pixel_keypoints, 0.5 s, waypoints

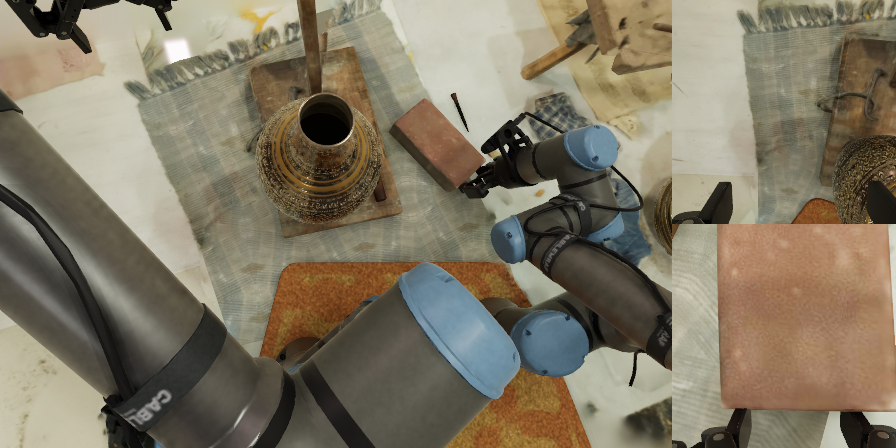R 316 -103 943, -35 5 94, 71 -63 30, 61. L -241 -219 466, -9 15 99, 93 -35 14, 88. Camera 932, 10 -14 -99

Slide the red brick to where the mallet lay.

R658398501612428502631400500 L235115500
